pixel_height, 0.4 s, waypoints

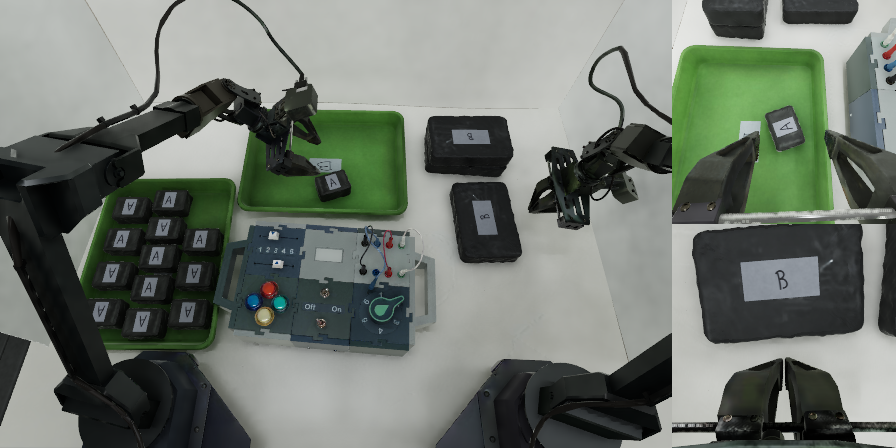R 373 666 359, -21 98 3, 8 -2 100, 0. L -57 608 450, 67 75 -1, -1 0 -100, 66. Camera 746, -2 90 44, 100 2 0

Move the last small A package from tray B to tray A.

R534213071497501501500 L313155140500500500501
